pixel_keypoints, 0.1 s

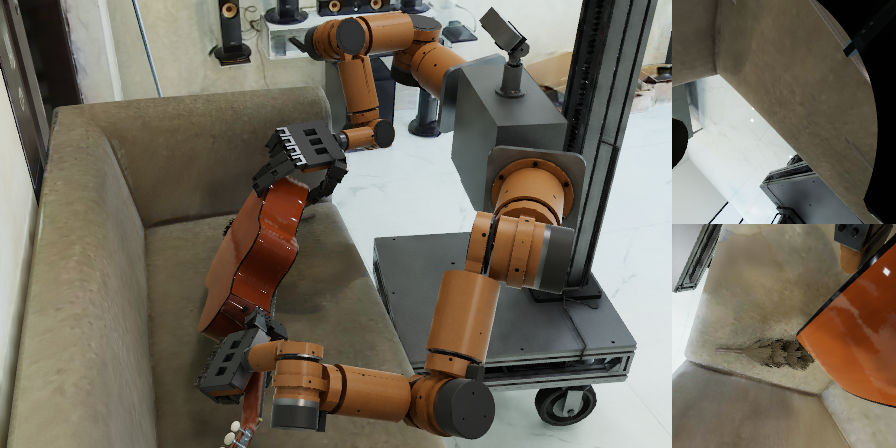R -124 -77 1859, -37 75 54, 93 29 23, 88, tips -91 -51 164, -150 -173 132, -103 -173 151, -37 -90 42, -19 -109 34. L -134 310 1544, 68 44 58, -69 64 33, 0, tips -99 88 134, -85 93 126, -44 78 102, -40 92 37, -18 109 35. Camera 1279, 0 -83 -56

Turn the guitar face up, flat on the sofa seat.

R466396498433445499468462497t501506503i505505502m505506500r500500501l500500500 L392693500433725500439717500t500501499i499501499m500500500r500500500l500500499
